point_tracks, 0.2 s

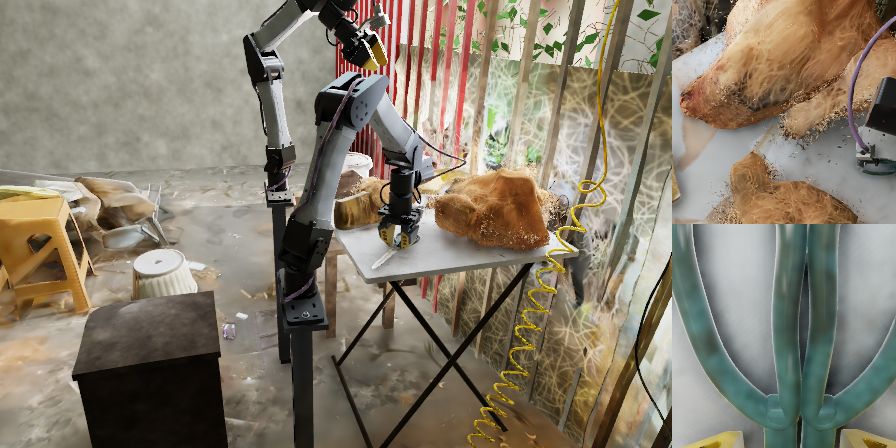R 154 49 1184, -2 92 40, 87 21 -45, 31. L 109 -413 1213, 72 69 5, -33 41 -85, 93. Camera 1191, 1 -91 -40
0: (400.7, 198.6, 1.136)
1: (387.9, 241.1, 1.195)
2: (406.7, 245.8, 1.172)
10: (344.9, 30.1, 1.206)
11: (372.6, 66.1, 1.164)
12: (383.8, 60.8, 1.261)

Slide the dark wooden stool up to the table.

0: (400.9, 192.9, 1.130)
1: (388.3, 236.0, 1.189)
2: (407.4, 240.5, 1.166)
10: (345.0, 30.1, 1.206)
11: (372.6, 66.2, 1.164)
12: (383.8, 60.9, 1.261)
